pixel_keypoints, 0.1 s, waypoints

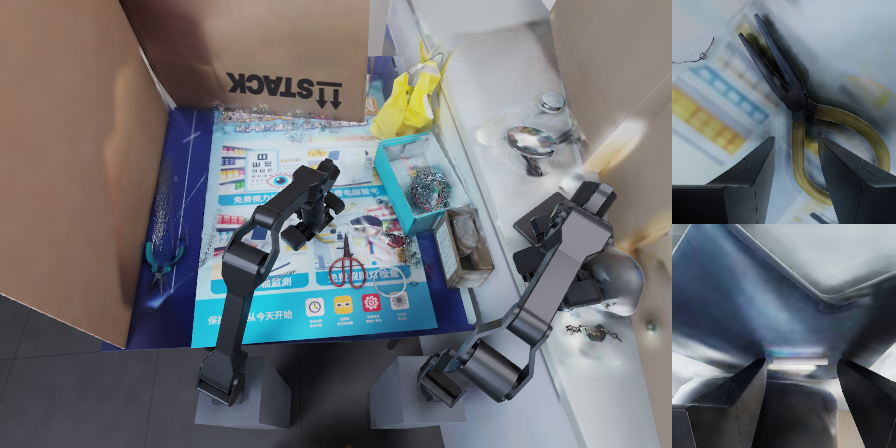R 470 92 755, 48 39 78, -9 -87 49, 44. L -59 27 1024, -2 50 86, 69 -62 38, 27. Camera 918, 2 -50 -86

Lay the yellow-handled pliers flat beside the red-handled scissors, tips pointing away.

R726539505732592502718544506 L477480503486505504472524500
